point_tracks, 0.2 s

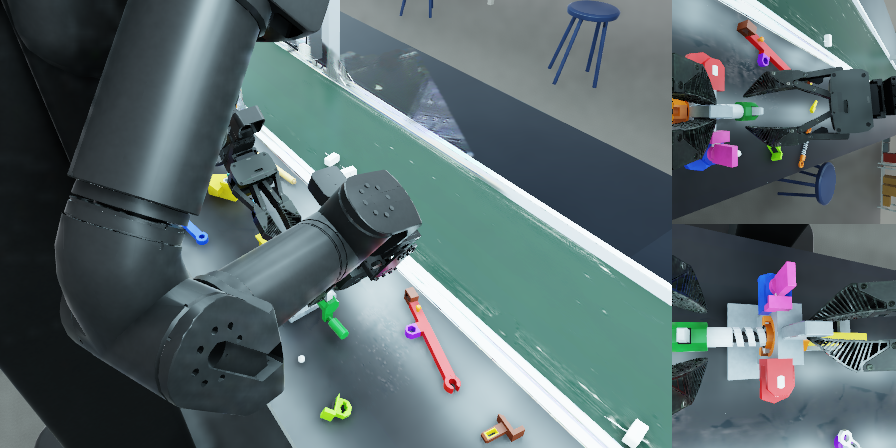R -19 118 834, -33 48 81, 79 -33 51, 43. L -81 30 867, 51 84 -19, -81 39 -44, 12. Camera 717, 0 -75 -66
0: (349.6, 264.9, 0.736)
1: (309.1, 301.6, 0.817)
2: (339.3, 286.6, 0.850)
10: (257.1, 184.6, 0.889)
11: (282.1, 244.7, 0.859)
12: (297.6, 237.2, 0.874)

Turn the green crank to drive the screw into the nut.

0: (350.1, 265.1, 0.735)
1: (309.5, 302.3, 0.817)
2: (340.2, 286.9, 0.850)
10: (257.1, 184.6, 0.889)
11: (285.0, 243.3, 0.862)
12: (294.7, 238.6, 0.871)
